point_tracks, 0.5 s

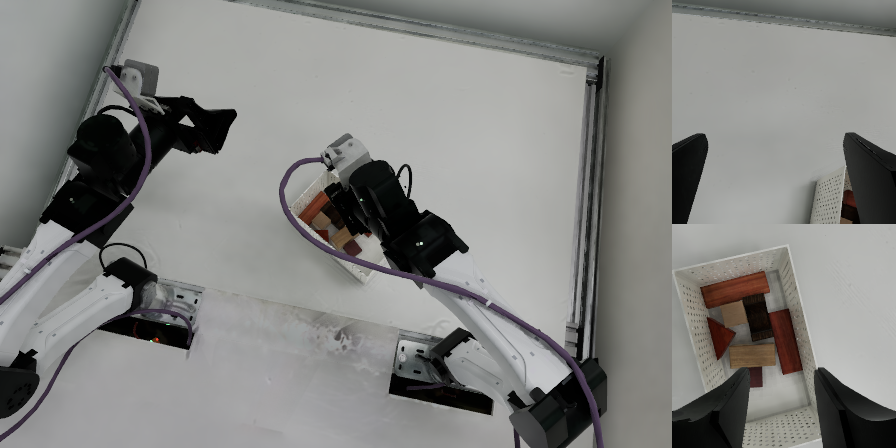R 36 -42 837, -35 -41 84, 81 -58 6, 41. L -210 -190 776, 49 -78 39, 84 30 -45, 86. Camera 998, 0 -27 -96
0: (387.0, 228.8, 0.736)
1: (342.6, 210.4, 0.835)
2: (370.9, 190.3, 0.839)
10: (161.0, 161.0, 0.730)
11: (231.5, 113.5, 0.753)
12: (184.5, 101.1, 0.800)

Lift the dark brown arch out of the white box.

0: (372.1, 212.5, 0.770)
1: (331.7, 210.6, 0.874)
2: (355.5, 188.9, 0.882)
